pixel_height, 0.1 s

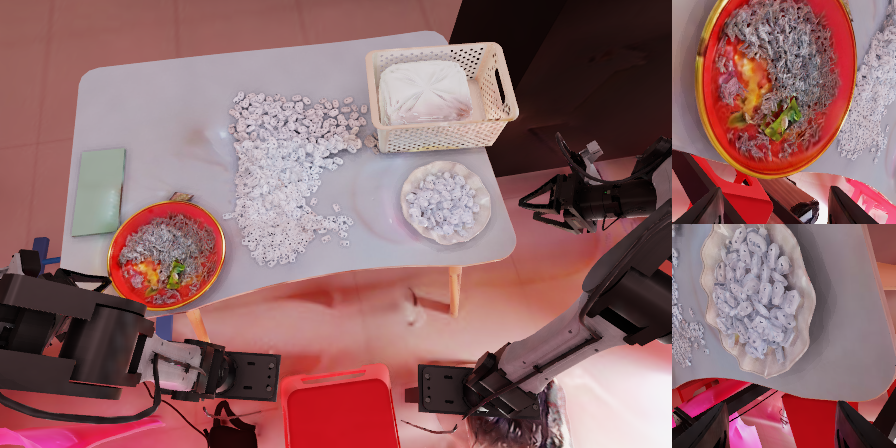R 363 696 324, -63 74 24, 72 67 -18, 53. L -388 680 162, 35 79 51, 59 -61 53, 52. Camera 816, 0 92 39, 100 -1 0

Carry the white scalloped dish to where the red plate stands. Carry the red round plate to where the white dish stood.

R532205103503500514499 L088306115503491490499
